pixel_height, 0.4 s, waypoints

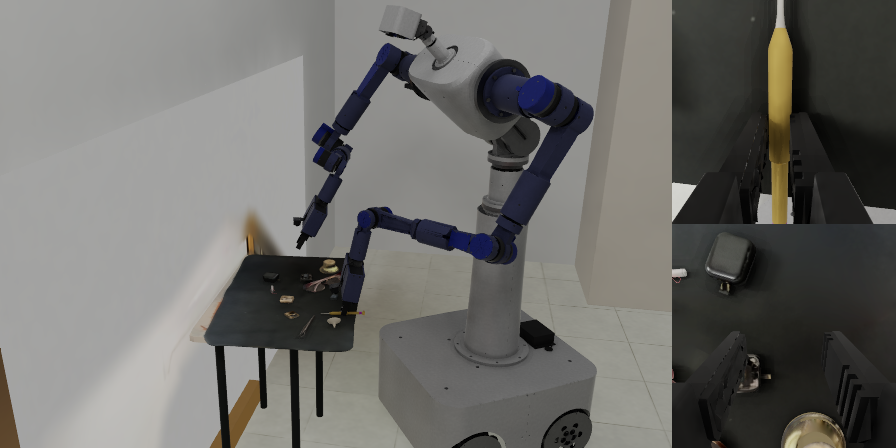R -117 788 1980, -47 88 0, -1 0 100, 33. L 23 882 1693, -21 98 0, -3 -1 100, 9. Camera 898, 0 34 94, 100 0 0

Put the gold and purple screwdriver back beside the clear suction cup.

R301244109500499500499 L344303038500500500493
